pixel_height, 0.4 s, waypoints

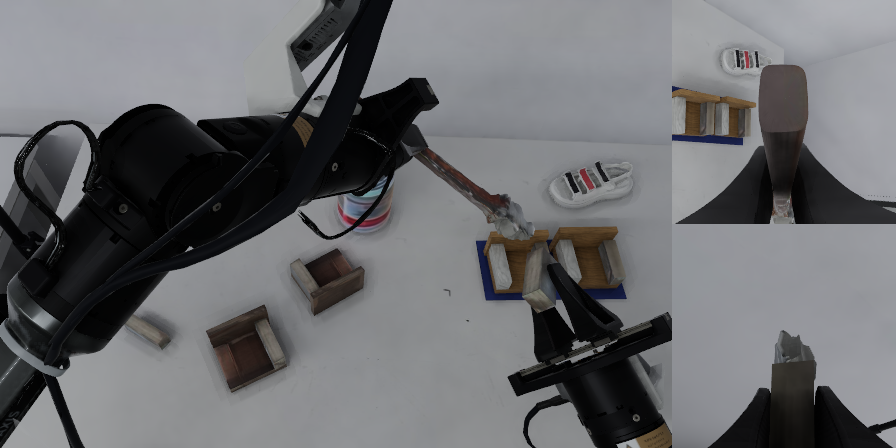R 186 461 249, -39 -26 88, -65 76 -6, 16. L 55 360 321, 63 53 57, 63 -78 1, 7. Camera 762, 0 83 56, 100 0 0

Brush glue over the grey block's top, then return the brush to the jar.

R549284299500500500484 L389129410501499501494
